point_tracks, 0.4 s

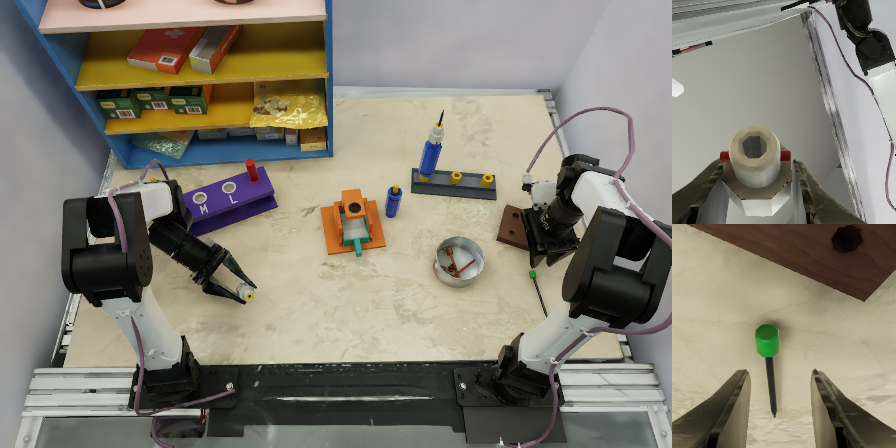R 427 74 989, 1 45 89, 99 -11 5, 28. L -172 125 891, 76 59 29, 58 -81 13, 28. Camera 949, 0 -49 -87
0: (565.5, 234.6, 0.882)
1: (529.8, 260.8, 0.988)
2: (552.2, 258.2, 0.990)
10: (190.6, 254.5, 0.856)
11: (252.2, 280.4, 0.894)
12: (236.8, 301.5, 0.888)

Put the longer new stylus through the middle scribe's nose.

0: (558.8, 243.3, 0.905)
1: (524.3, 270.1, 1.008)
2: (546.0, 267.7, 1.012)
10: (190.6, 254.4, 0.856)
11: (247.8, 286.4, 0.892)
12: (241.4, 295.2, 0.890)
